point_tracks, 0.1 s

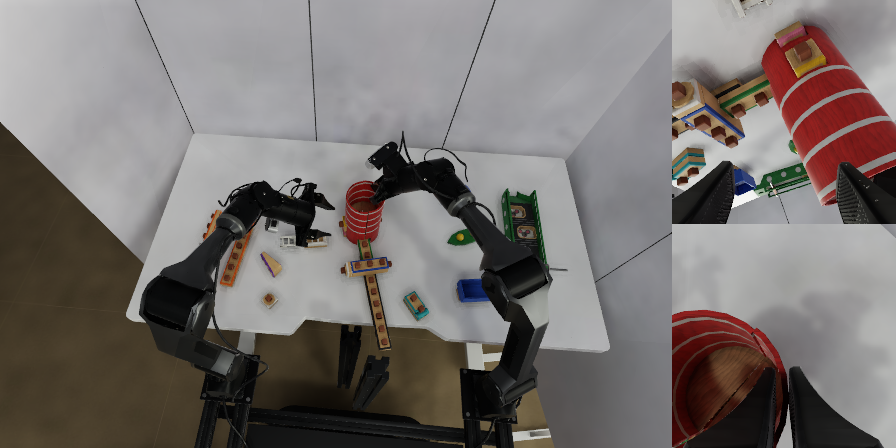R 103 -96 1001, -44 3 90, 69 -63 36, 6. L -22 -7 952, 64 19 74, 14 -98 13, 56. Camera 993, 1 -49 -87
0: (405.8, 179.4, 0.893)
1: (373.7, 188.8, 0.996)
2: (380.6, 182.6, 1.005)
10: (290.0, 209.9, 0.864)
11: (329.1, 205.4, 0.957)
12: (324.5, 236.8, 0.947)

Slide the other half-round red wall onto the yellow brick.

0: (405.9, 179.5, 0.893)
1: (374.6, 188.1, 0.997)
2: (379.8, 183.3, 1.004)
10: (301.6, 240.0, 0.900)
11: (337.7, 236.4, 0.995)
12: (339.7, 265.3, 0.966)
